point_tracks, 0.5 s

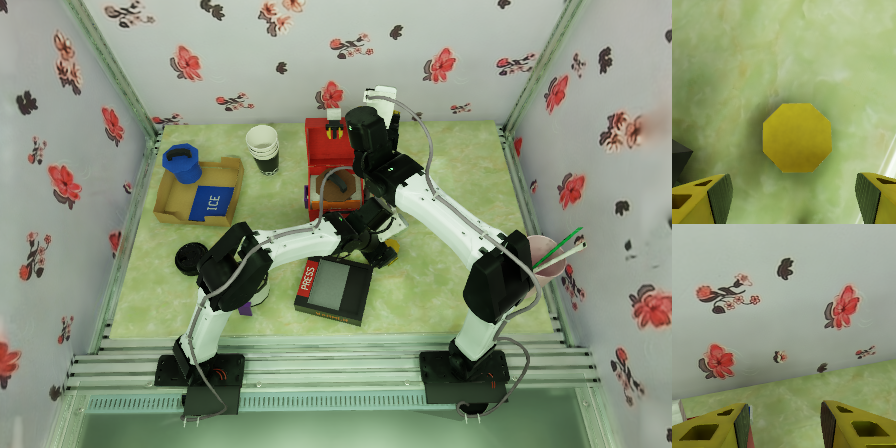R 94 -243 860, 18 -73 66, 98 16 -9, 35. L 121 55 1026, 49 17 86, 50 75 -43, 64. Camera 985, -1 -49 -87
0: (372.3, 145.2, 0.781)
1: (366.5, 110.5, 0.863)
2: (391.8, 114.0, 0.858)
10: (362.8, 239.2, 0.923)
11: (391.8, 258.2, 1.008)
12: (373.9, 233.0, 1.044)

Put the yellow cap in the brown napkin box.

0: (372.2, 145.3, 0.782)
1: (366.3, 110.6, 0.864)
2: (391.8, 114.1, 0.858)
10: (368.1, 241.9, 0.949)
11: (395.9, 260.4, 1.033)
12: (378.6, 235.9, 1.069)
